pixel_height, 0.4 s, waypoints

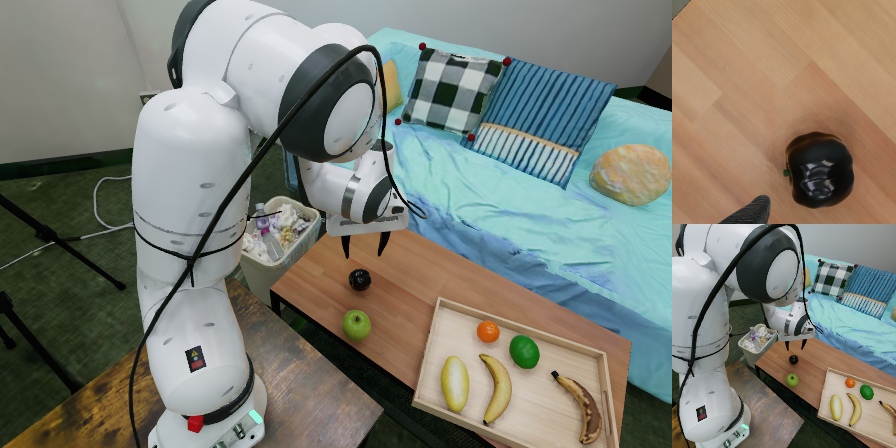R 96 747 623, 1 100 0, 99 -1 15, 79. Camera 889, 2 71 70, 100 -3 0

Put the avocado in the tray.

R360282016500500501501
